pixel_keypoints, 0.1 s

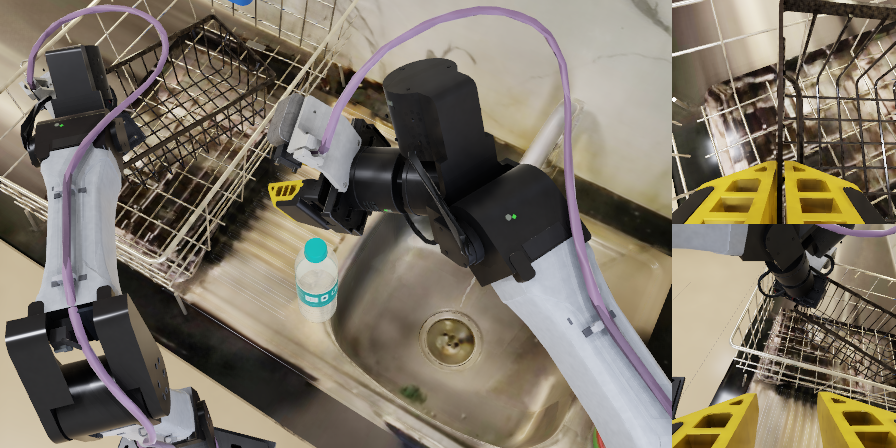R -48 -49 615, -83 -9 55, 28 -92 27, 30. L -325 -113 859, -35 -12 93, 76 -61 21, 3. Camera 922, 0 -47 -88

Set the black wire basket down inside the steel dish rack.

R559435501442463500460388502 L270384524267361513256374515
